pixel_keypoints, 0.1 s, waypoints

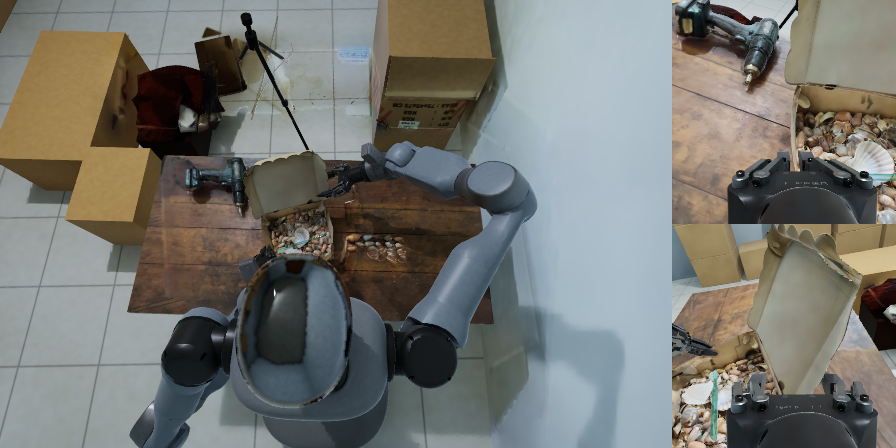R -52 -120 1173, -82 21 53, 8 -87 48, 63. L -230 76 1205, -7 -45 89, 95 -30 -8, 12. Camera 1211, 0 -34 -94

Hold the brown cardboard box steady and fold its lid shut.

R519434495487468497488431493 L423559466437525468420534470
